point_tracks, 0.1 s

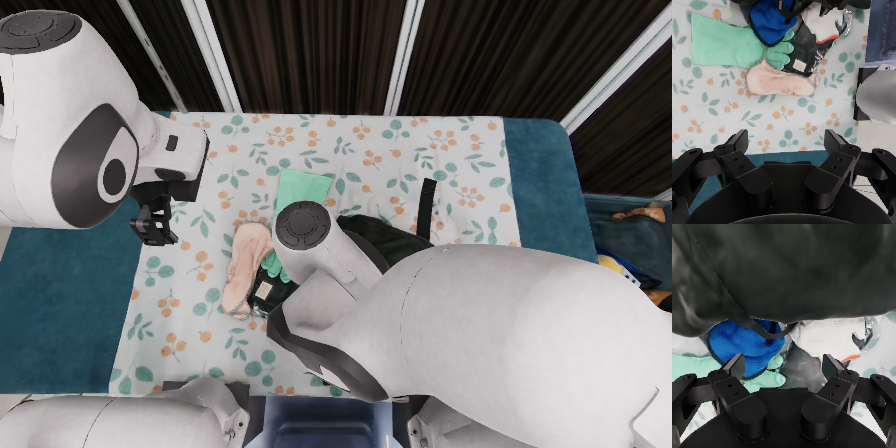R -45 114 768, -1 35 94, -19 92 -34, 85. L -250 -18 598, -3 42 91, -6 91 -42, 85. Camera 855, 1 -36 -93
0: (311.1, 265.6, 0.656)
1: (319.3, 255.4, 0.786)
2: (308.5, 305.6, 0.750)
10: (145.4, 171.2, 0.489)
11: (169.6, 243.3, 0.576)
12: (185.2, 183.8, 0.619)

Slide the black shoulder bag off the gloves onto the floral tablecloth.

0: (310.9, 271.9, 0.687)
1: (318.8, 261.7, 0.818)
2: (308.1, 310.1, 0.781)
